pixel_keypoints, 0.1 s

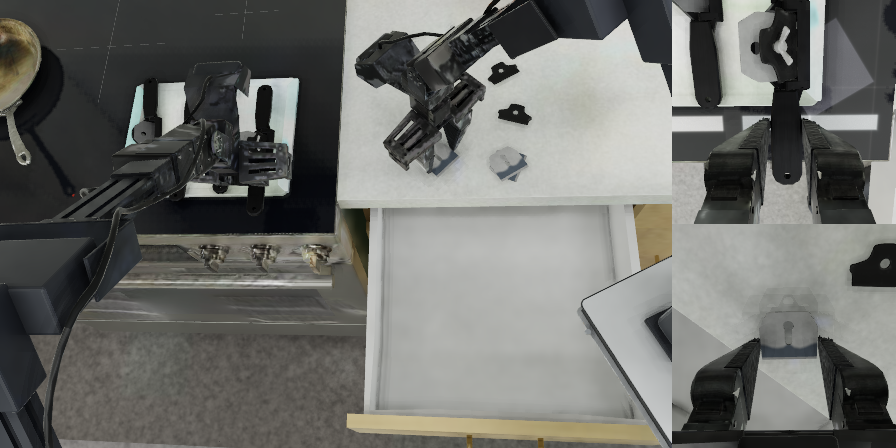R 147 -97 900, 16 36 92, 74 -66 13, 44. L -114 -61 889, 17 8 98, 99 -2 -17, 23. Camera 850, -16 -35 -92

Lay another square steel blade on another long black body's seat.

R601332500588418500618377500 L401442485441461487419460486
